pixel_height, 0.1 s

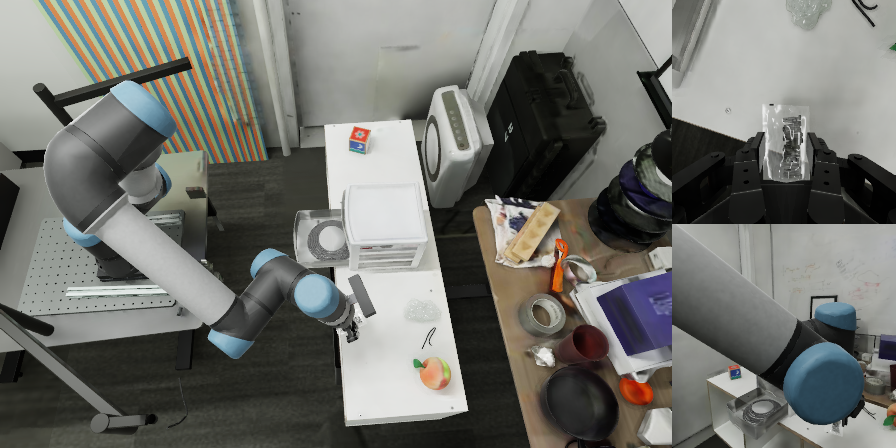R 23 1046 280, 24 97 10, 37 0 -93, 36. Camera 1134, -1 89 46, 100 1 0

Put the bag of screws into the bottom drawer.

R334294099501520496464
